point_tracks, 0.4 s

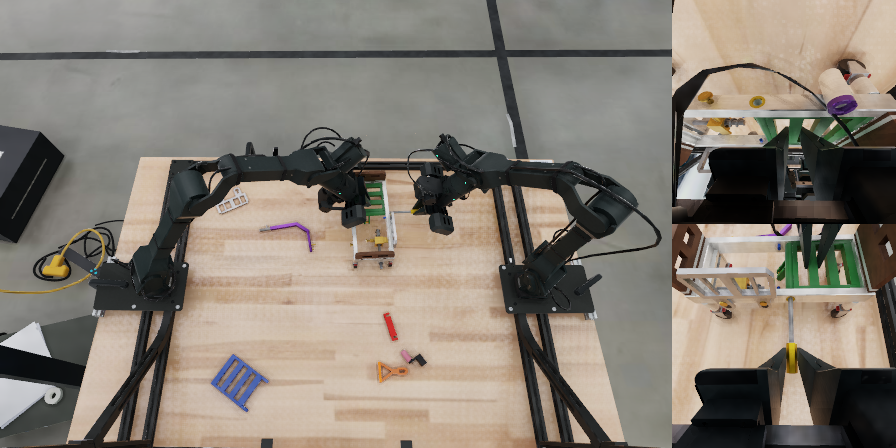R 213 -36 1076, -54 39 74, -5 -90 44, 12. L 83 -59 1084, 61 32 72, -5 -89 45, 12. Camera 1017, 0 -44 -90
0: (451.7, 189.4, 0.987)
1: (418.2, 215.7, 1.069)
2: (416.5, 205.1, 1.083)
10: (340.1, 183.4, 0.997)
11: (367.1, 196.2, 1.091)
12: (368.1, 206.7, 1.077)

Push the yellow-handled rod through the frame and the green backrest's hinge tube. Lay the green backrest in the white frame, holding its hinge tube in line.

0: (435.3, 190.2, 0.986)
1: (402.7, 214.5, 1.071)
2: (401.7, 207.7, 1.080)
10: (340.1, 183.4, 0.997)
11: (367.3, 198.1, 1.088)
12: (367.9, 204.7, 1.079)
